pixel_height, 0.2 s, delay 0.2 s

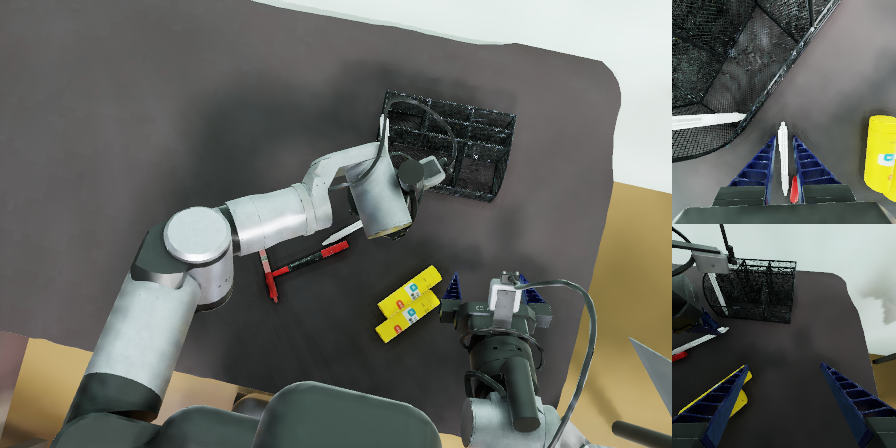R 246 1188 92, 4 60 80, 100 -1 -4, 103. L 82 1257 216, 15 98 8, 48 0 -88, 27. Camera 1278, 0 99 15, 100 0 0

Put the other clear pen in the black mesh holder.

L384211014500500500473
